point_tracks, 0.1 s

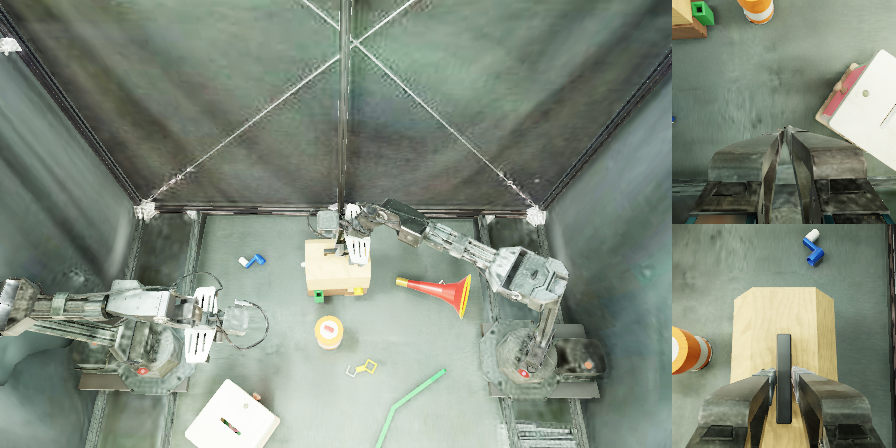R 4 67 1147, -49 42 76, -5 -89 46, 12. L -245 244 1004, 29 44 85, -2 89 -46, 0. Camera 1245, 1 -45 -89
0: (363.5, 230.9, 1.055)
1: (338.1, 256.5, 1.139)
2: (337.5, 244.8, 1.154)
10: (193.9, 320.8, 0.902)
11: (223.6, 339.8, 1.000)
12: (224.8, 330.6, 1.009)

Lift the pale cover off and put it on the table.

0: (364.8, 222.2, 1.017)
1: (337.7, 246.5, 1.104)
2: (337.3, 239.0, 1.113)
10: (193.9, 320.8, 0.902)
11: (223.6, 339.8, 0.999)
12: (224.8, 330.7, 1.009)
